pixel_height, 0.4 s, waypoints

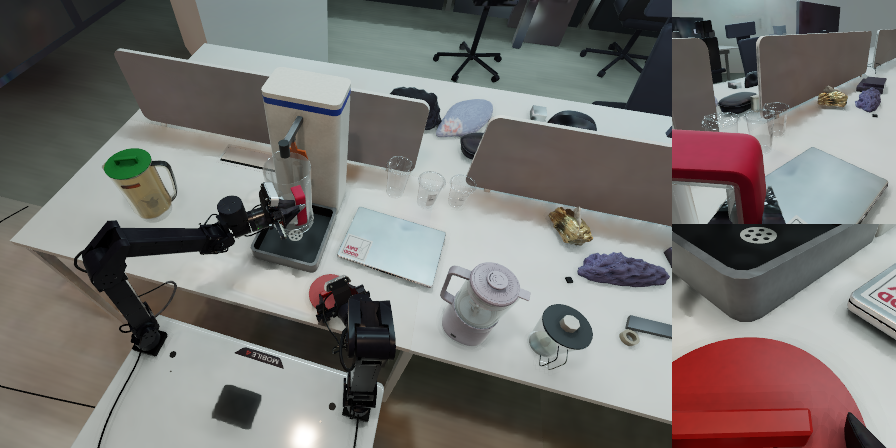R 4 1027 513, -38 41 83, 90 -3 43, 87. L -90 772 646, 92 -5 40, 40 1 -92, 13. Camera 1056, 1 80 60, 100 -1 0

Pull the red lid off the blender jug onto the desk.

R334291028500500500501 L297209300483495493487
